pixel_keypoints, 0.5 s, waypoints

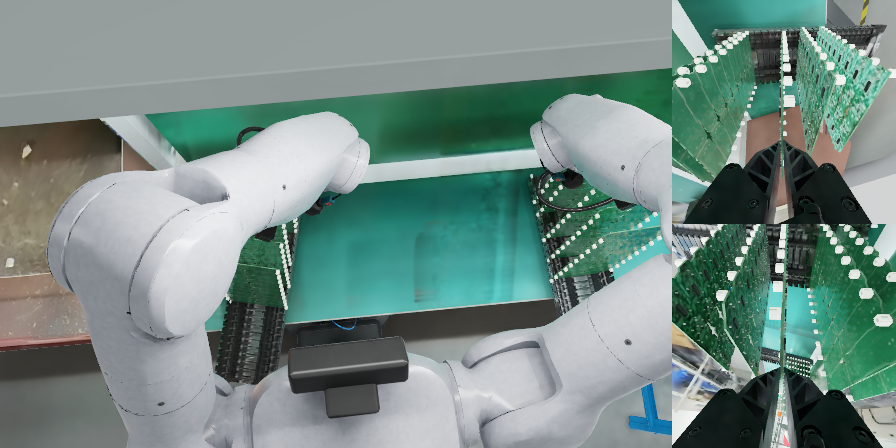R 502 -74 861, 70 19 69, -14 -91 39, 2. L -148 -19 845, -52 27 81, -13 91 -39, 2. Camera 1117, 0 -21 -98

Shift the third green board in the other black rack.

R766404501791440502788427499 L442448503411490503414477501
